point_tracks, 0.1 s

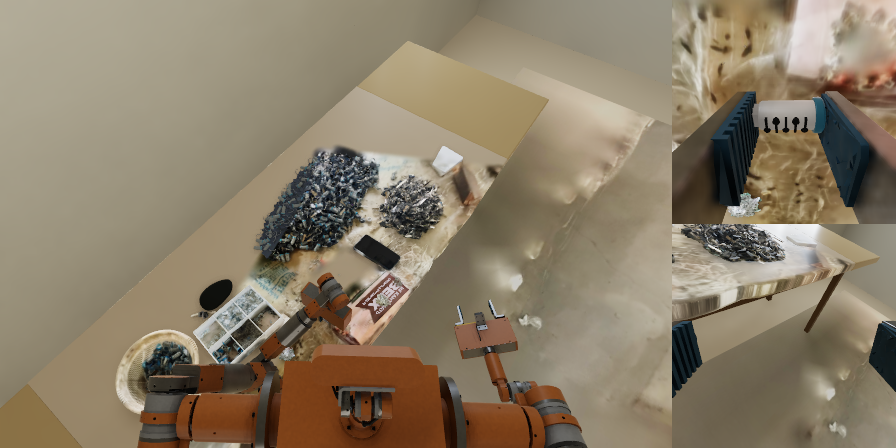R 444 269 1263, 2 -59 81, 95 -23 -20, 88. L -31 316 1295, -1 57 82, 82 47 -32, 30. Camera 1325, 0 -54 -84
0: (485.4, 339.4, 1.166)
1: (457.8, 311.5, 1.274)
2: (492.4, 305.1, 1.252)
10: (326.2, 305.7, 1.197)
11: (332.9, 324.9, 1.287)
12: (320.3, 316.4, 1.303)

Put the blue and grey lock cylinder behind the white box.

0: (485.5, 339.4, 1.166)
1: (457.8, 311.5, 1.274)
2: (492.4, 305.1, 1.252)
10: (307.6, 302.2, 1.191)
11: (311.6, 319.9, 1.284)
12: (306.5, 316.9, 1.290)
